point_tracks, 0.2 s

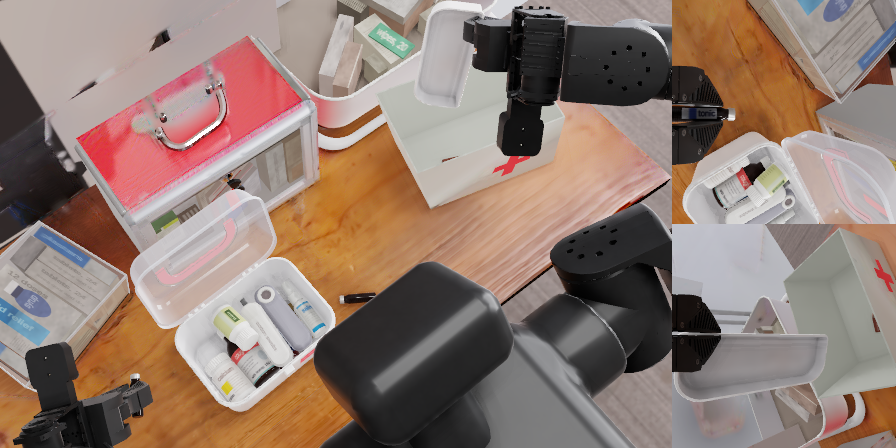R 200 -271 1118, -6 -38 92, -100 1 -6, 2. L -285 238 1138, 9 -4 99, 97 -23 -10, 15. Camera 1305, 0 -41 -91
0: (503.2, 41.9, 1.007)
1: (489.5, 27.1, 1.118)
2: (473.6, 27.1, 1.117)
10: (99.7, 417.6, 1.019)
11: (144.1, 391.1, 1.137)
12: (120.6, 396.4, 1.140)

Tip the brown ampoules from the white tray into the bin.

0: (490.5, 37.7, 0.998)
1: (476.2, 34.6, 1.114)
2: (461.9, 33.2, 1.113)
10: (99.8, 417.6, 1.019)
11: (139.2, 392.2, 1.137)
12: (125.5, 395.2, 1.139)
